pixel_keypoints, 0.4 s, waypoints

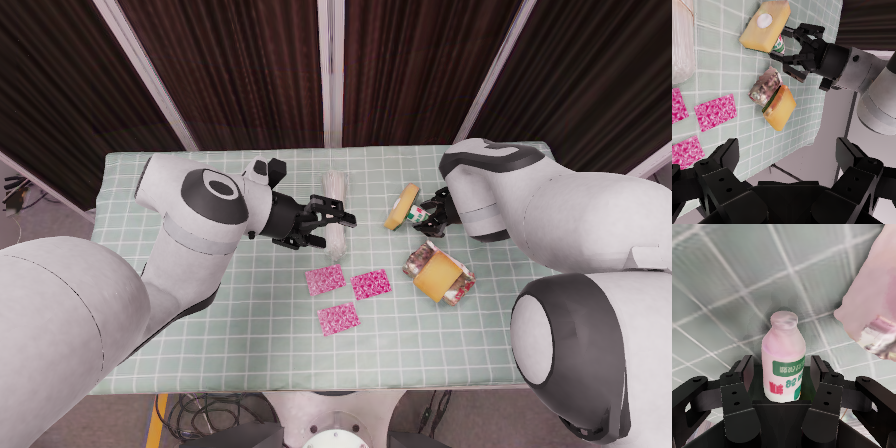R 212 -20 938, -49 14 86, -42 83 -37, 52. L 1 16 702, 80 24 55, 60 -45 -66, 85. Camera 886, 0 -40 -92

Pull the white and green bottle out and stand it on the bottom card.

R623474505587483495584493515 L443489500
